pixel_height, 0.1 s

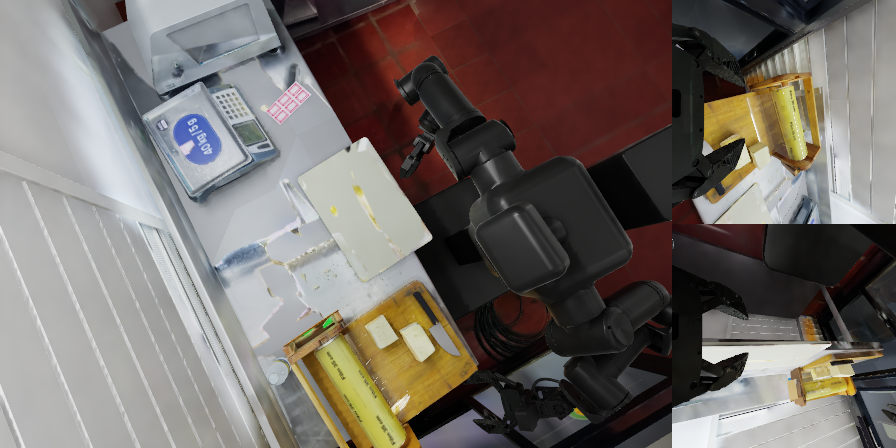R 245 1452 410, -49 44 -75, -40 -88 -26, 65. L 351 1201 -298, -78 60 -16, -22 -3 98, 95. Camera 1454, 0 99 16, 100 0 0

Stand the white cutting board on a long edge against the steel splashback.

R402179000499501500501
